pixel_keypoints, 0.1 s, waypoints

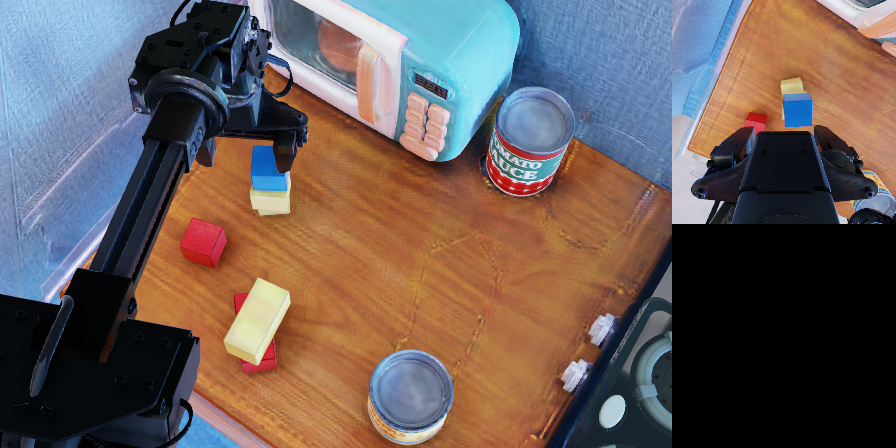R -72 -60 748, 1 40 92, 100 8 -5, 51. Camera 781, 0 -41 -91

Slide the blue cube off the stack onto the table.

R420261522385381517478387519
